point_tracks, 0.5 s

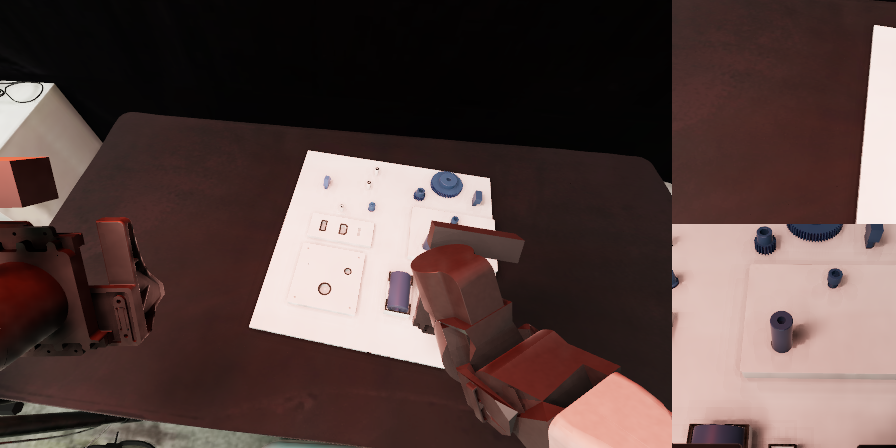R 144 113 490, 13 -26 96, 98 16 -9, 10. L -216 70 325, -2 -28 96, 100 -1 2, 73. Camera 528, 1 -53 -85
0: (448.0, 350.1, 0.375)
1: (421.9, 298.1, 0.492)
2: (442.4, 301.8, 0.489)
10: (1.6, 385.5, 0.210)
11: (165.3, 293.8, 0.326)
12: (70.2, 295.0, 0.324)

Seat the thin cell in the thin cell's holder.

0: (442.2, 347.1, 0.385)
1: (421.6, 297.5, 0.501)
2: (434.8, 299.9, 0.499)
10: (1.7, 385.4, 0.210)
11: (165.4, 294.0, 0.326)
12: (70.3, 295.2, 0.324)
